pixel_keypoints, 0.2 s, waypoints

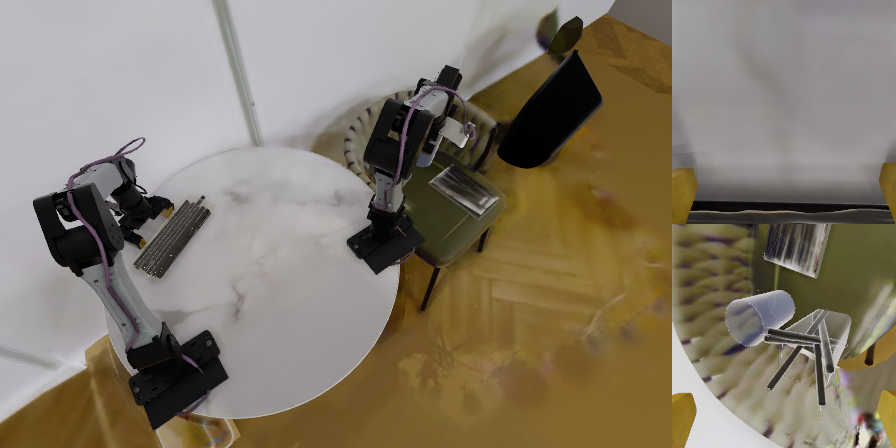R 296 -272 1036, 29 11 95, -48 88 5, 94. L -518 15 994, 2 56 83, 41 -76 50, 94. Camera 877, 0 -51 -86

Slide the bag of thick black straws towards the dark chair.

R592338501601333503583389501 L300467491334482493306527495
